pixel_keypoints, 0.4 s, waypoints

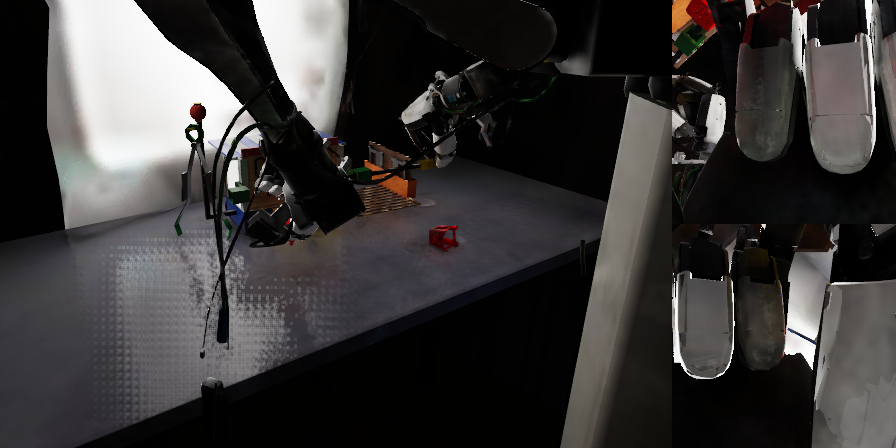R 197 -128 1095, -17 89 43, 46 46 -76, 14, tips 41 90 66, 42 50 71, 27 74 5, 41 73 -7, 56 69 -19. L -73 -4 852, 16 64 75, -10 -75 66, 30, tips 34 -101 74, 36 -45 77, 19 -74 13, 33 -75 -2, 47 -74 -14. Camera 412, 0 -92 -38

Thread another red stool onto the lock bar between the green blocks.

R614315500596401495602406505t500500500i500500500 L411412517447464512449480538t500500500
